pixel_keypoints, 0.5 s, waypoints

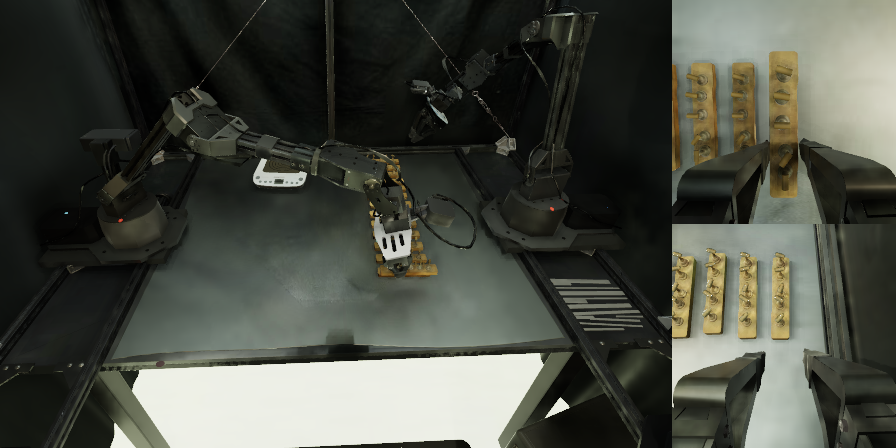R 239 -270 1148, -63 61 48, 0 -62 79, 27. L 125 87 741, 31 75 59, 1 62 -79, 22. Camera 588, -1 -79 -62

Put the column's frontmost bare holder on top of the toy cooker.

R606326500578374503575366497 L488417677506485676505477649
